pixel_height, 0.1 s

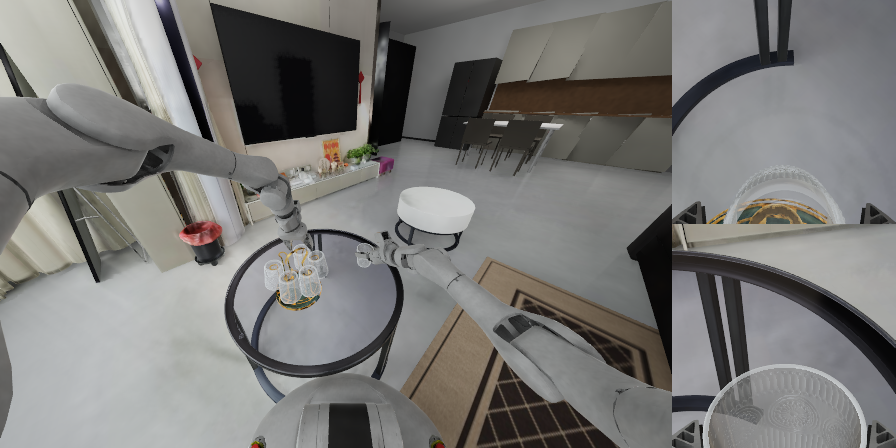R 138 615 714, -35 56 75, 91 0 42, 85. L -152 522 633, 5 93 37, 100 -3 -8, 80. Base. Camera 696, 0 54 84, 100 1 0

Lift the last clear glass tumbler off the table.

R365251083500500500486 L301248173500500500501 B500500500
